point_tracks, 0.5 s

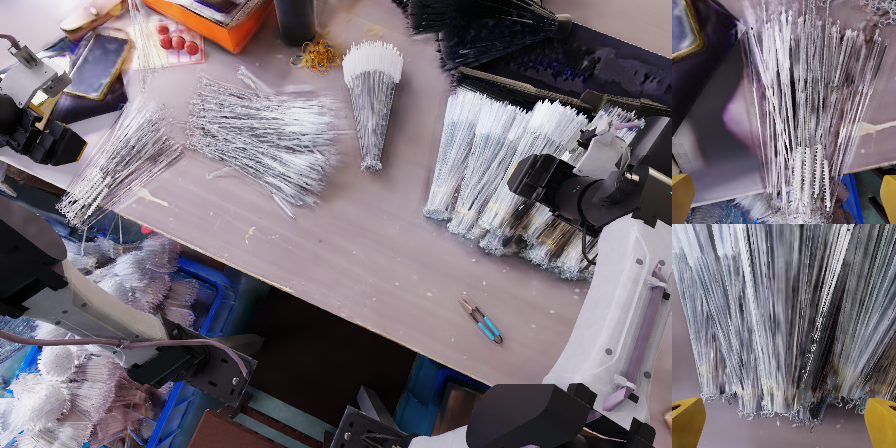R 316 -49 649, -2 -18 98, 89 45 10, 78. L -444 -151 684, 21 0 98, 81 55 -18, 93. Camera 784, 1 -23 -97
0: (594.4, 201.3, 0.531)
1: (518.4, 176.2, 0.644)
2: (573.0, 206.2, 0.654)
10: (-20.8, 109.4, 0.567)
11: (81.7, 147.6, 0.674)
12: (32.0, 111.2, 0.694)

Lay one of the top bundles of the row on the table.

0: (581.0, 195.2, 0.563)
1: (512.1, 171.4, 0.677)
2: (563.5, 201.6, 0.686)
10: (-30.5, 104.5, 0.548)
11: (76.1, 142.8, 0.658)
12: (23.4, 103.3, 0.674)
